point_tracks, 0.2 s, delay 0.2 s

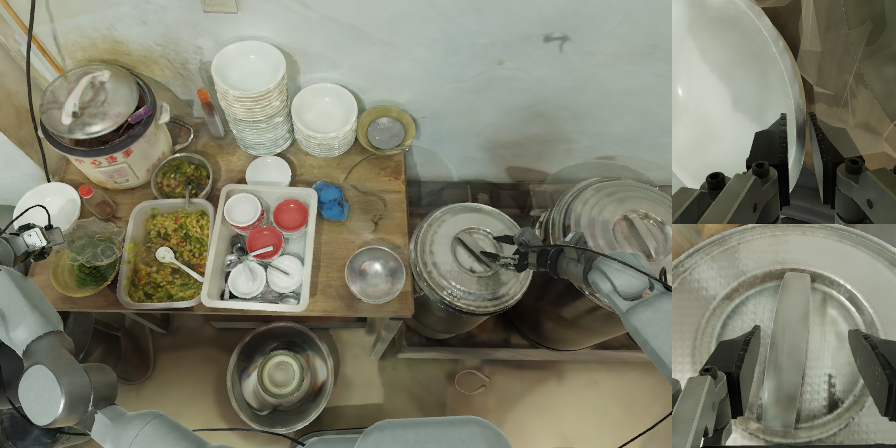R 381 55 1082, -52 -14 84, 68 -67 31, 53. L -740 33 1137, -21 -11 97, 33 93 17, 12. Camera 1095, 0 -42 -91
0: (533.9, 256.2, 0.982)
1: (481.6, 256.6, 1.071)
2: (498.5, 236.3, 1.094)
10: (29.5, 243.7, 1.020)
11: (54.0, 242.4, 1.140)
12: (48.6, 231.1, 1.134)

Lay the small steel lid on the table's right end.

0: (517.8, 261.4, 1.011)
1: (471.0, 256.5, 1.106)
2: (487.0, 241.8, 1.123)
10: (20.3, 246.2, 0.979)
11: (48.6, 248.8, 1.100)
12: (39.0, 228.9, 1.091)
